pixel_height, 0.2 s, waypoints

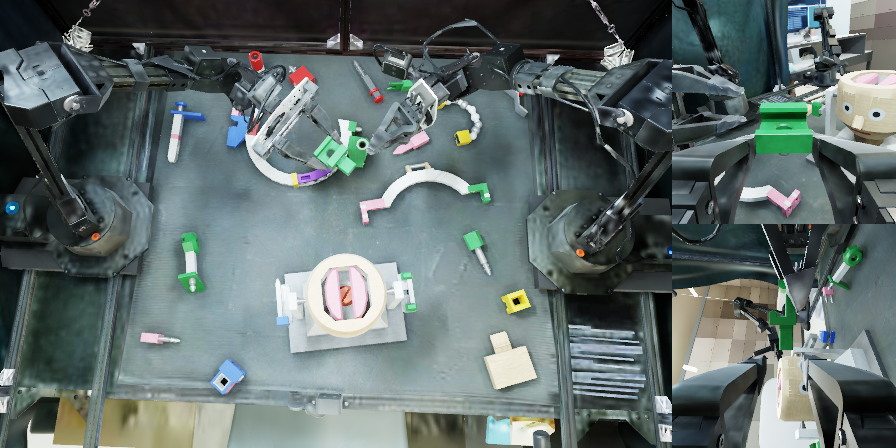R 59 789 355, -81 8 -58, 1 99 12, 25. L -13 805 347, 78 7 -63, -63 11 -77, 40. Camera 1008, 0 96 27, 100 0 0

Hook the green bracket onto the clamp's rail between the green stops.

R373146218494508501516 L332158210492497500460
